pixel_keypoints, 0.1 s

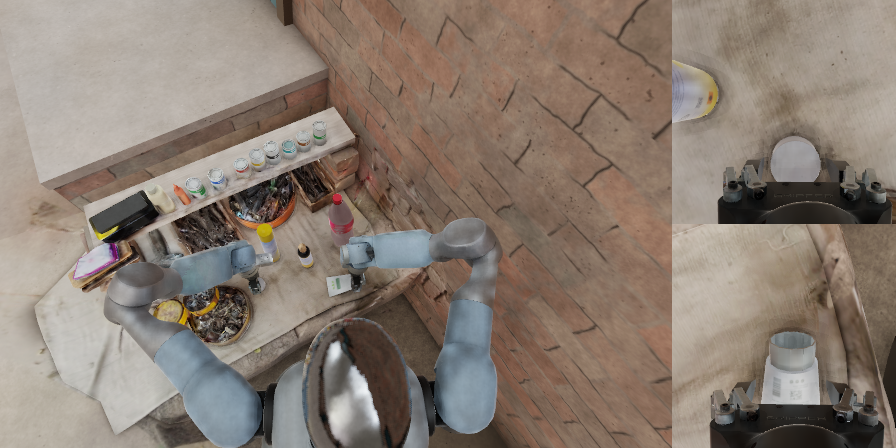R 60 216 1360, -6 45 89, 18 88 -43, 74. L -295 230 1368, 0 44 90, 21 88 -43, 65. Camera 1350, 1 -44 -90

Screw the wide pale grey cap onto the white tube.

R519569500514576493517595507 L416575500423598507422582493
